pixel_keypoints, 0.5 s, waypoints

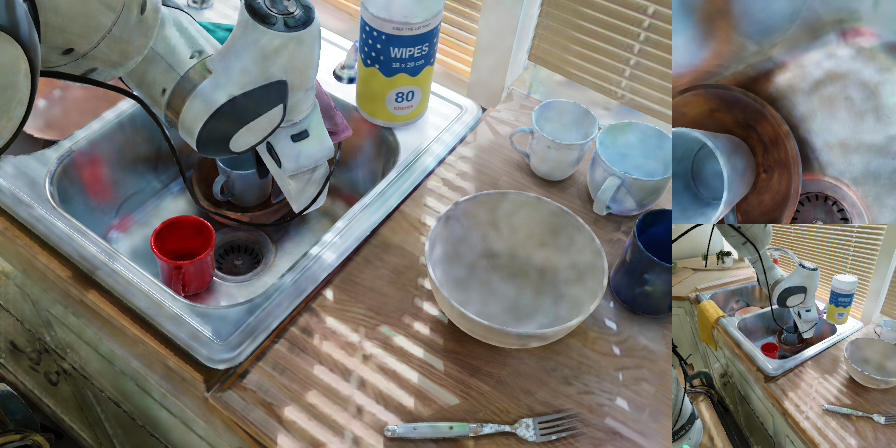R -91 -54 994, -13 45 88, 50 80 -34, 35. Camera 900, 0 -64 -77

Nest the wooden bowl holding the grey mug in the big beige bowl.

R441385575429426568443469571
